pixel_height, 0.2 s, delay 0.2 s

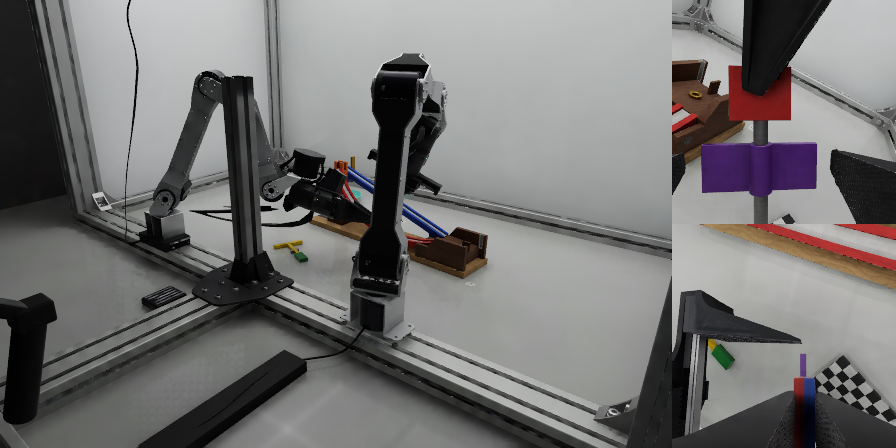R 113 352 1036, -37 92 10, 84 38 -38, 9. L 81 387 1029, 91 24 -33, -24 -36 -90, 82. Camera 500, 0 36 93, 100 0 0

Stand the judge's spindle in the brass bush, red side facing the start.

R397199157502504493491 L367218117500500500501
